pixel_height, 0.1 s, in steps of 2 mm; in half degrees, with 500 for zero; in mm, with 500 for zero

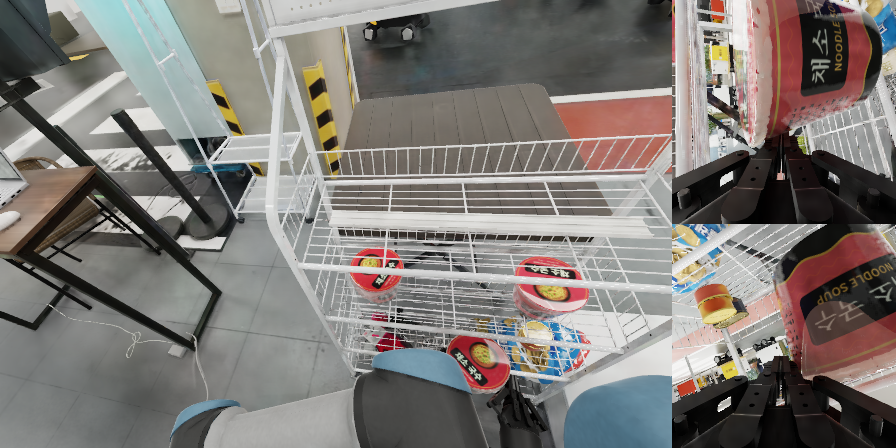R 264 815 141, 28 29 92, -83 -40 38, 2. L 128 828 215, 60 38 71, -22 93 -31, 1. Camera 1400, -14 75 64, 98 19 0

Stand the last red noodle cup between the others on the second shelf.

R510391300500499500499 L441361294500501499499
